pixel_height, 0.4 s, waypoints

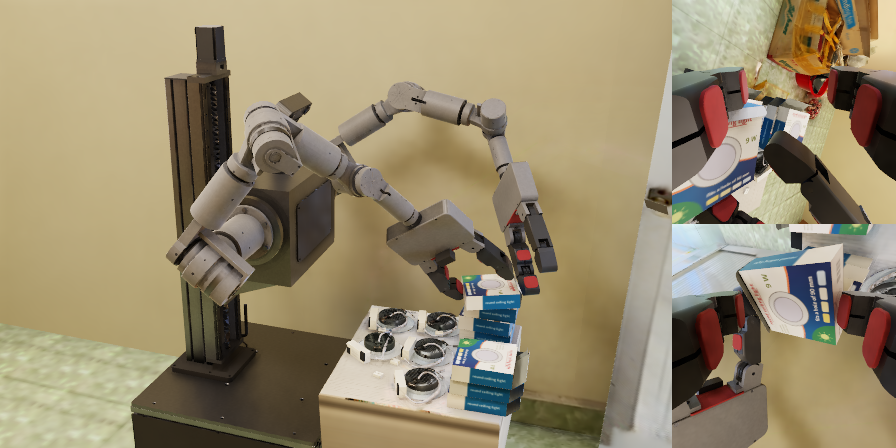R 366 750 1653, 66 67 34, -75 55 36, 106. L 486 727 1612, 14 64 -75, 3 -76 -64, 106. Base. Camera 943, 0 34 94, 100 0 0

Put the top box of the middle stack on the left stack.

R486277192500500500500 L540275215500500500500 B500500500
